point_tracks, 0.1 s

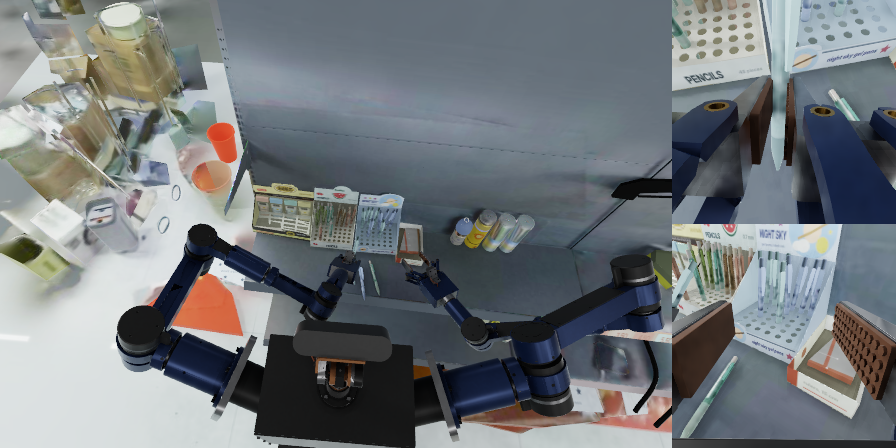R 248 112 1267, -43 -60 68, 90 -35 26, 59. L 53 115 1325, 21 -18 96, 94 30 -15, 8. Camera 1272, 2 -54 -84
0: (434.6, 284.6, 1.185)
1: (402.1, 263.2, 1.257)
2: (422.7, 254.1, 1.277)
10: (345.1, 268.4, 1.210)
11: (355.7, 259.3, 1.323)
12: (347.8, 256.7, 1.327)

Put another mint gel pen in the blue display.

0: (434.6, 284.6, 1.185)
1: (401.9, 263.2, 1.256)
2: (422.9, 254.0, 1.277)
10: (348.3, 269.9, 1.220)
11: (359.5, 254.4, 1.326)
12: (353.0, 252.4, 1.330)
